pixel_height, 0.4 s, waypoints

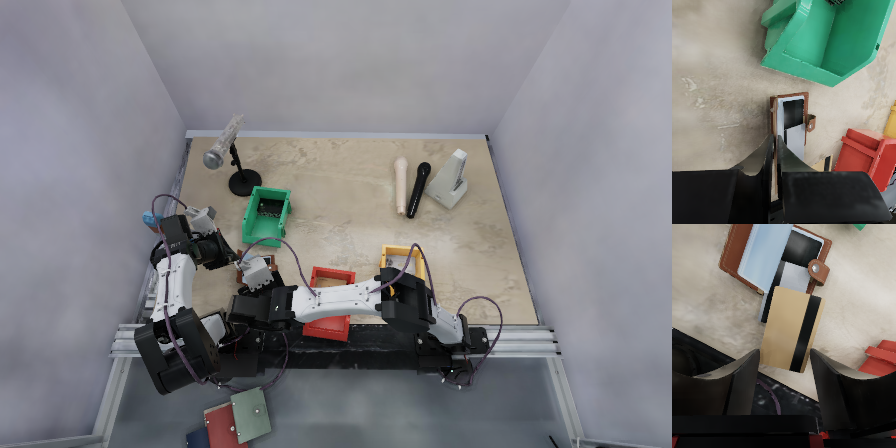R -172 892 261, -32 73 61, 87 -3 49, 56. L -279 885 380, 35 77 53, 87 -48 11, 2. Camera 962, 1 87 48, 100 -1 0

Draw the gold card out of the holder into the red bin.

R270295098499503500495 L236258075498500499498
